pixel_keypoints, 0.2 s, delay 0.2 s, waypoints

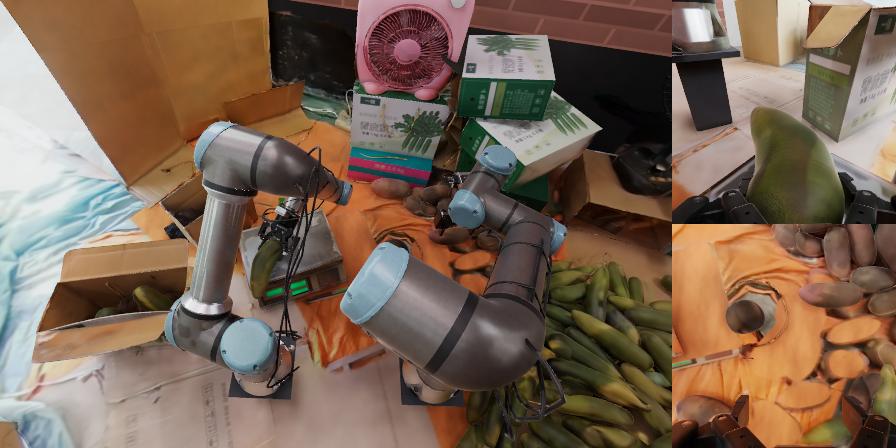R 345 25 1034, -3 54 84, 100 -3 5, 83. L -227 106 1218, -44 90 -2, -87 -42 25, 73. Camera 1211, 2 -54 -84

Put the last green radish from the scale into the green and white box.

R632477500600514500637512500 L449494486427537482439547490
